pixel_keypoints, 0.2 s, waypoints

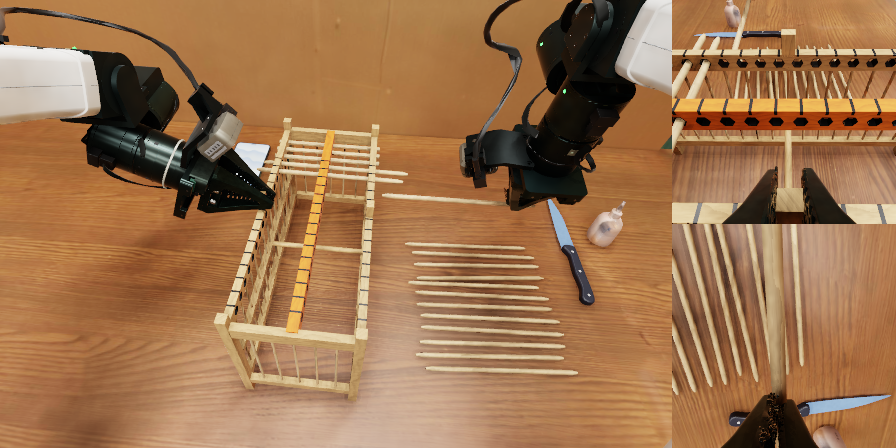R 246 -31 510, 2 51 86, 10 -86 50, 5. L -92 -33 473, 90 35 25, -11 75 -65, 12. Camera 523, 2 -66 -75

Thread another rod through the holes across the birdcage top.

R728363464682466478680447473 L332407513425473521429457505
